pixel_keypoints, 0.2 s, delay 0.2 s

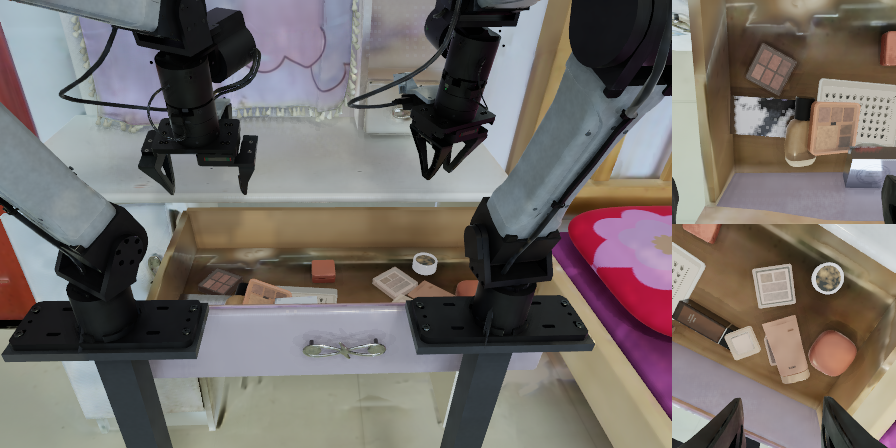R 149 -85 692, -11 76 64, 84 -28 47, 40. L -180 -56 664, -4 68 74, 100 0 6, 98. Camera 413, 3 -84 -55

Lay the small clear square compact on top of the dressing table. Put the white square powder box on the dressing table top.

R622308505576431497622414510 L362339504415447500337448502
